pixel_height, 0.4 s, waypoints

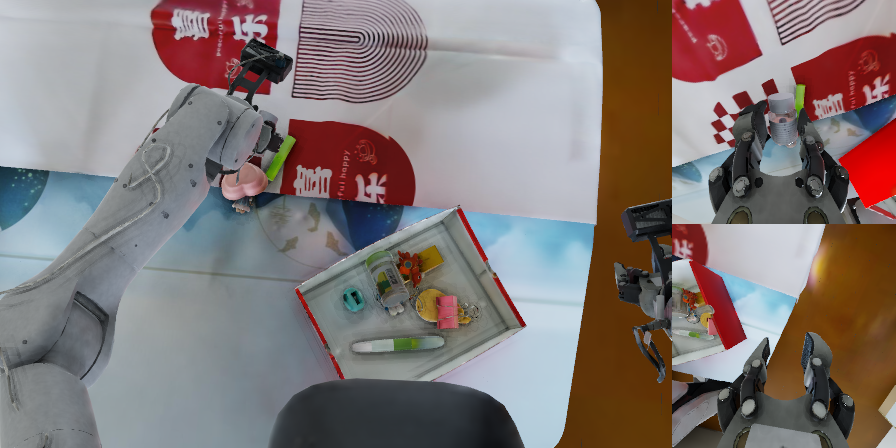R 401 1095 156, -11 87 49, 98 0 21, 46. L -114 1205 377, 14 95 27, 89 0 -45, 39. Camera 1287, 0 98 19, 100 0 0

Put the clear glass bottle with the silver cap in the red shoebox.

R637266193500500500499 L301201139498521501461
